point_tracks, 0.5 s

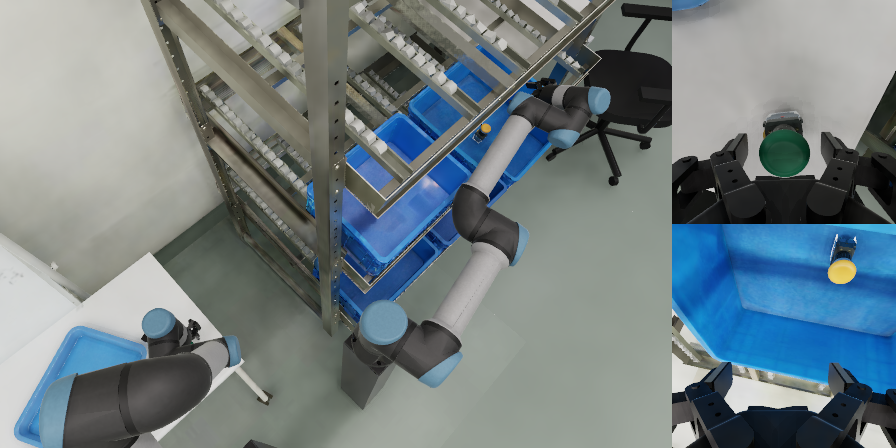R 633 -446 1581, -48 -30 83, -69 71 -14, 85. L -446 379 1399, 0 47 88, 40 -81 43, 66. Camera 1476, 0 -47 -88
0: (550.0, 96.8, 1.482)
1: (529.6, 84.1, 1.588)
2: (510.3, 104.5, 1.574)
10: (177.7, 338.8, 1.293)
11: (197.0, 335.6, 1.418)
12: (181.8, 361.6, 1.381)

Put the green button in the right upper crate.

0: (550.0, 96.7, 1.482)
1: (529.6, 84.0, 1.588)
2: (510.3, 104.5, 1.574)
10: (167.4, 333.9, 1.227)
11: (190.2, 328.2, 1.355)
12: (170.5, 361.4, 1.310)
